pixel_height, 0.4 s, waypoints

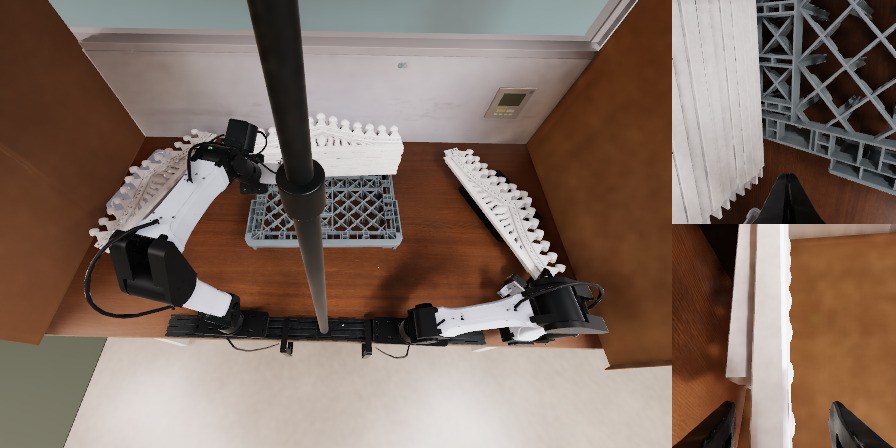R 609 796 288, 42 5 91, 8 -100 2, 46. L -206 637 518, 10 86 50, 4 50 -86, 0. Camera 863, 0 86 50, 100 0 0

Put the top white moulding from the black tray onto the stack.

R540275068500500500496 L264179226500500500500
